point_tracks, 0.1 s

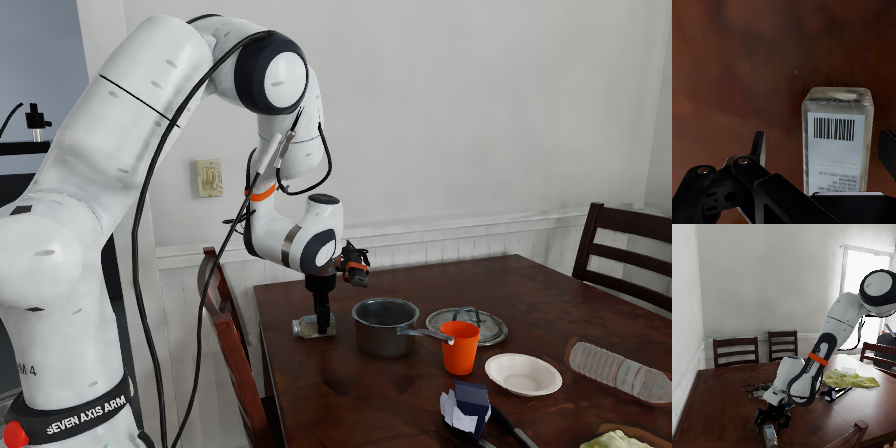R -40 243 1086, -3 86 51, 15 50 -85, 82. Camera 527, -3 -97 -24
0: (320.5, 283.0, 1.025)
1: (317.9, 307.3, 1.129)
2: (322.7, 335.7, 1.042)

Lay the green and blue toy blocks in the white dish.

0: (322.9, 266.8, 1.008)
1: (321.2, 294.1, 1.111)
2: (323.5, 321.1, 1.022)
